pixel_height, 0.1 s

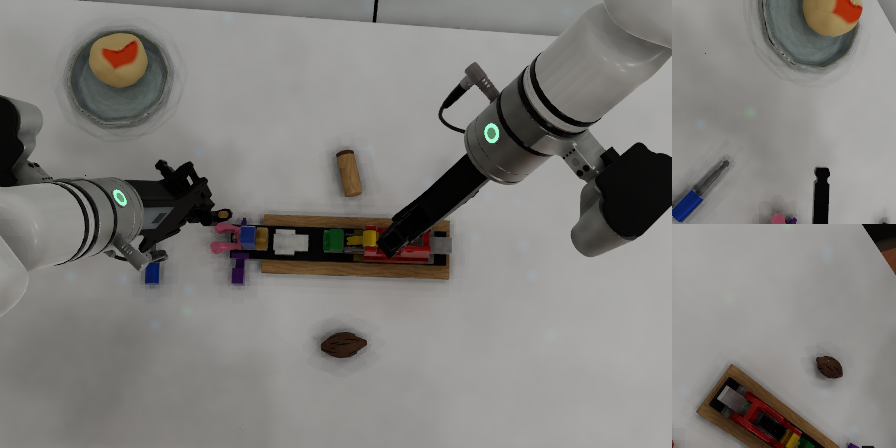R 55 727 143, -44 85 -29, -65 -52 -55, 18. L -131 798 185, 32 92 22, 67 -39 64, 10. Camera 910, 0 98 21, 100 0 0

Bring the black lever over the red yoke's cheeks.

R401236183500500500501 L220212134514509493490
